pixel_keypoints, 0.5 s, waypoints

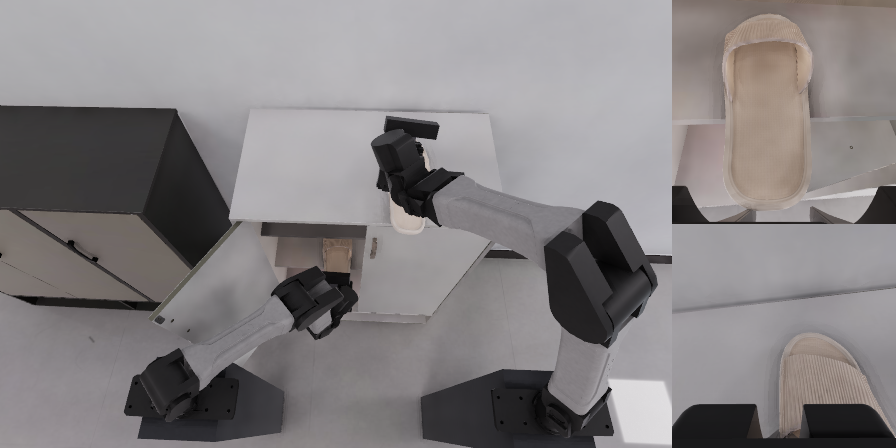R 117 -108 827, 2 -48 88, 99 11 4, 4. L 10 233 1243, 14 -37 92, 99 5 -13, 46. Camera 736, -1 -46 -89

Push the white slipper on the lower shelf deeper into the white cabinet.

R525465505521424501528426500 L498628514513601515491596513
